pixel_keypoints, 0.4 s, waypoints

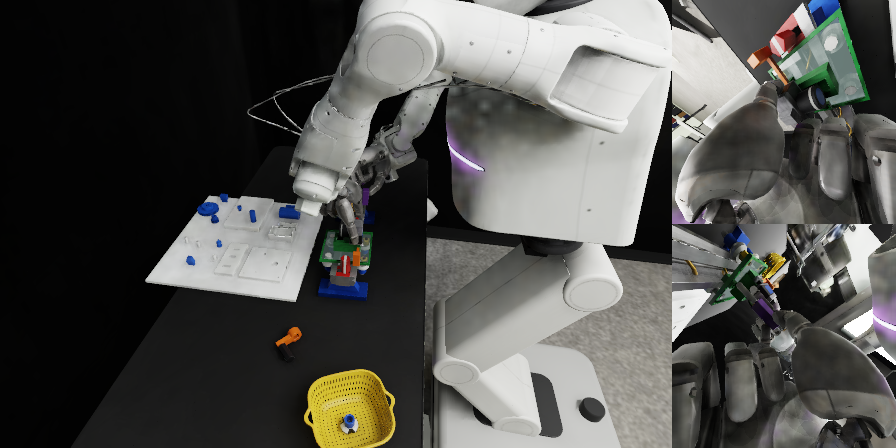R 74 -82 1018, -6 88 -46, 99 9 5, 13, tips -41 -84 194, -41 -104 195, -24 -78 97, -5 -82 91, 16 -87 80. L 39 22 954, 11 90 42, 8 -43 90, 58, tips -52 63 200, -52 136 200, -25 77 99, -5 79 94, 14 83 85. Camera 733, 0 -79 -61

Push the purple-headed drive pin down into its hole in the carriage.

R530394500526451500534452500t500500500i500500500 L509443501515504498514525505t500500500l500500500
